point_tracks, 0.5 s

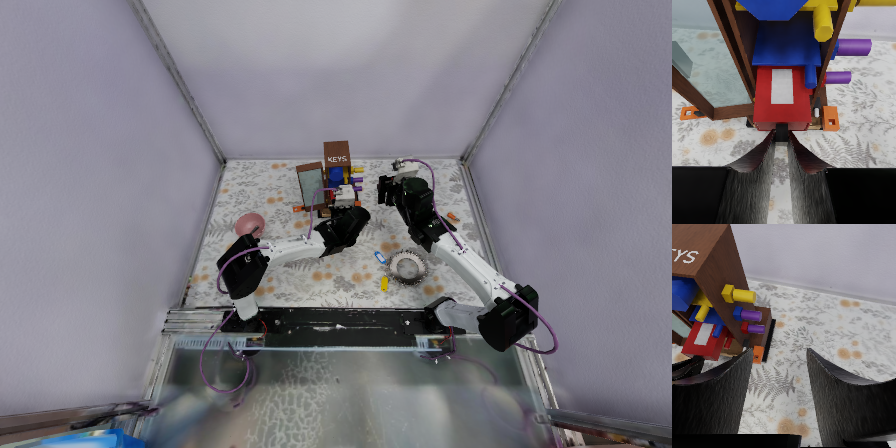R 165 -126 844, -23 -71 66, 97 -21 11, 58. L 13 -61 939, -10 -71 70, 99 -9 6, 12. Camera 957, -2 -51 -86
0: (402.9, 210.0, 0.764)
1: (376.2, 186.8, 0.840)
2: (399.6, 182.0, 0.848)
10: (343.8, 231.6, 0.855)
11: (344.0, 206.4, 0.939)
12: (335.1, 207.2, 0.938)

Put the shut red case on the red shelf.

0: (402.9, 209.9, 0.764)
1: (376.3, 186.8, 0.840)
2: (399.5, 182.0, 0.848)
10: (342.8, 226.2, 0.867)
11: (342.8, 202.1, 0.952)
12: (337.2, 202.4, 0.951)
